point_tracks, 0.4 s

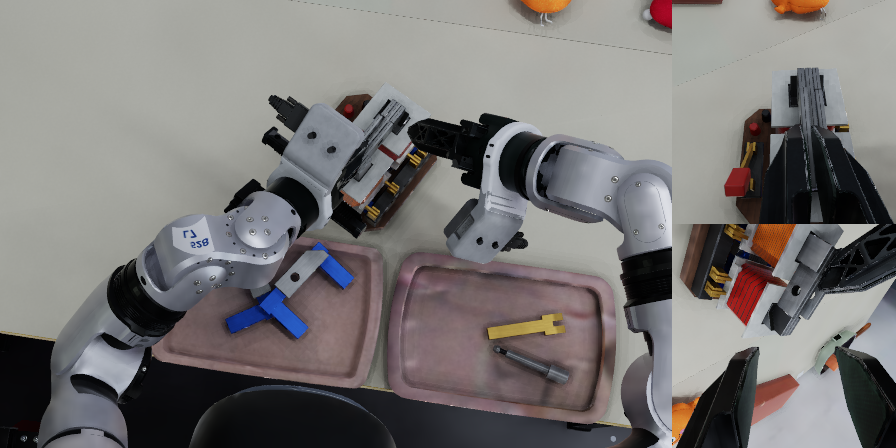R 90 -76 817, -57 -25 78, -77 -16 -62, 43. L 20 -75 852, 53 -54 66, 79 59 -16, 5. Camera 916, 0 -25 -97
0: (536.0, 166.1, 0.723)
1: (460.7, 146.3, 0.837)
2: (410.9, 130.6, 0.798)
10: (283.9, 211.8, 0.773)
11: (367.8, 151.8, 0.850)
12: (346.5, 136.3, 0.854)

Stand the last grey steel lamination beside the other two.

0: (536.0, 166.1, 0.723)
1: (460.8, 146.2, 0.837)
2: (410.6, 130.4, 0.797)
10: (284.1, 211.2, 0.773)
11: (373.7, 155.2, 0.849)
12: (341.3, 131.8, 0.855)
